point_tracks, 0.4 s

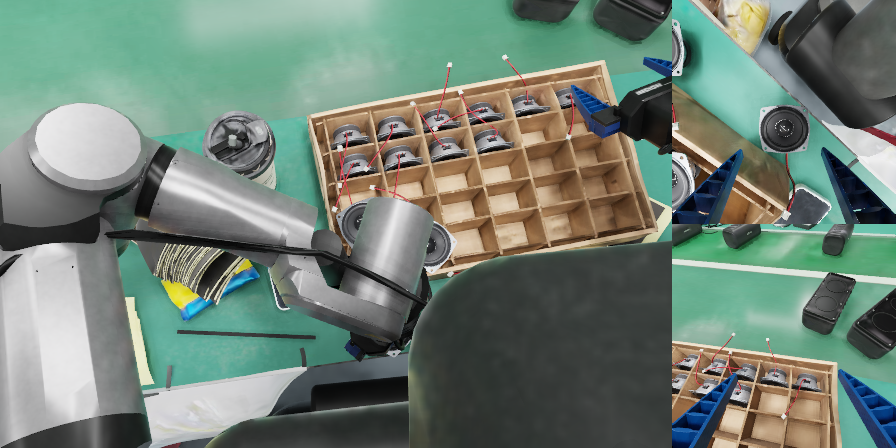R 352 -183 708, -30 -57 77, 93 -36 9, 101. L 73 132 771, 14 33 93, -61 77 -18, 78. Camera 873, 0 -23 -97
0: (689.2, 119.1, 0.616)
1: (572.3, 95.5, 0.703)
2: (656.5, 62.9, 0.714)
10: (383.3, 303.1, 0.659)
11: (367.6, 349.1, 0.762)
12: (410.0, 291.9, 0.780)

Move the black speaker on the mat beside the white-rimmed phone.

10: (384.1, 311.7, 0.705)
11: (368.7, 354.7, 0.808)
12: (408.9, 300.4, 0.826)
